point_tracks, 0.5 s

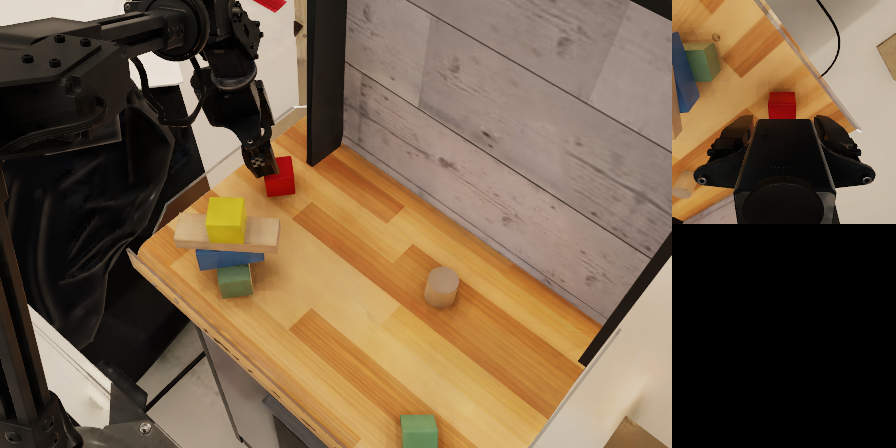R -70 -80 685, 17 52 84, -14 -83 55, 51. Camera 597, 0 -55 -83
0: (226.2, 50.6, 0.584)
1: (266.4, 170.3, 0.665)
2: (260.4, 113.8, 0.704)

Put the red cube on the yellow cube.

0: (235.5, 65.0, 0.600)
1: (274.3, 181.0, 0.680)
2: (266.4, 125.0, 0.719)
